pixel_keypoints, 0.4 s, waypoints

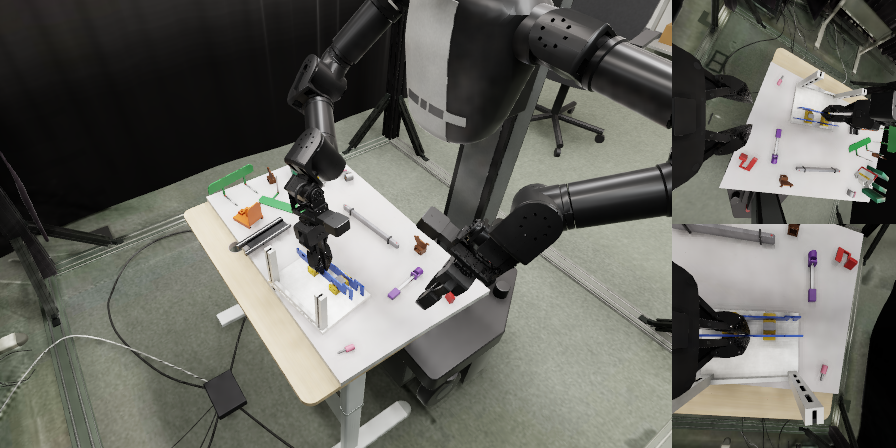R -35 125 1170, 16 81 56, -73 48 -49, 4. L 196 159 970, -34 47 81, 59 -56 58, 41. Camera 964, 0 -72 -70

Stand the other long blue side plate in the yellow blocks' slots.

R480519504489570502486574505 L618576500595592502580622498
